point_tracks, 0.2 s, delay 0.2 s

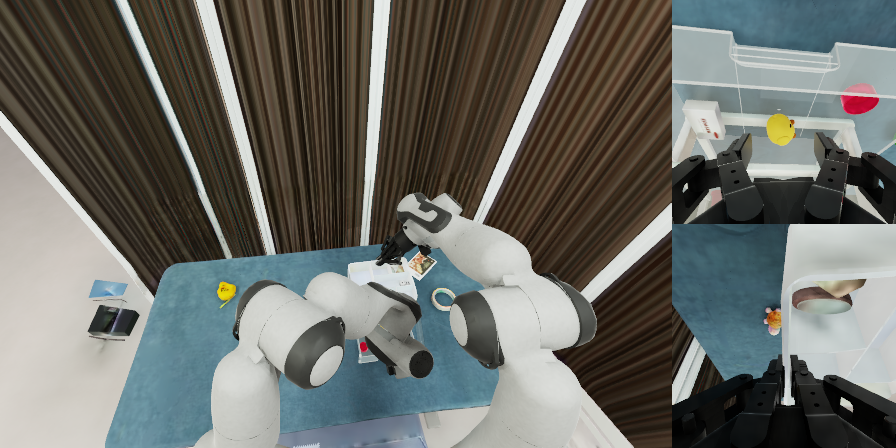R 159 131 1076, -60 61 51, 13 71 -70, 5. L 169 390 1071, -14 12 98, -97 19 -16, 56. Camera 1103, -2 -70 -71
0: (404.5, 241.0, 1.015)
1: (379.6, 257.9, 1.085)
2: (381.2, 263.5, 1.067)
10: (394.5, 342.6, 0.953)
11: (373.2, 336.4, 1.065)
12: (393.5, 331.1, 1.077)

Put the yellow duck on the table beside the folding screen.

0: (404.1, 243.2, 1.017)
1: (379.7, 260.8, 1.086)
2: (381.1, 265.2, 1.072)
10: (395.3, 342.5, 0.959)
11: (373.9, 336.1, 1.071)
12: (394.1, 330.8, 1.083)
